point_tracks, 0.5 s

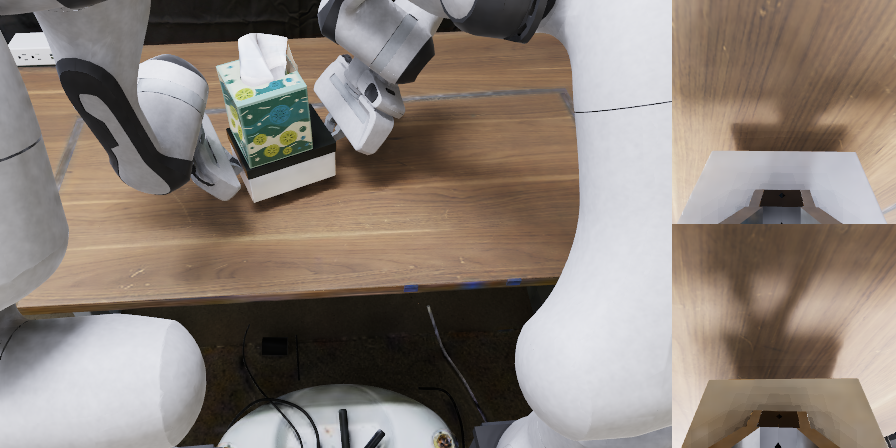R -14 -158 1009, -57 71 43, 41 69 -60, 0. L -177 -101 957, 56 31 77, -41 -70 58, 0. Camera 745, -1 -64 -76
0: (367.3, 83.1, 0.958)
1: (326.2, 133.6, 1.015)
2: (330.6, 140.1, 1.003)
10: (178.8, 135.4, 0.865)
11: (231.4, 161.5, 0.963)
12: (234.9, 168.9, 0.951)

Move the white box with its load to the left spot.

0: (324.3, 95.4, 0.930)
1: (282.5, 143.4, 0.990)
2: (285.4, 150.5, 0.978)
10: (163.1, 120.6, 0.876)
11: (221.8, 150.9, 0.963)
12: (223.2, 158.4, 0.950)
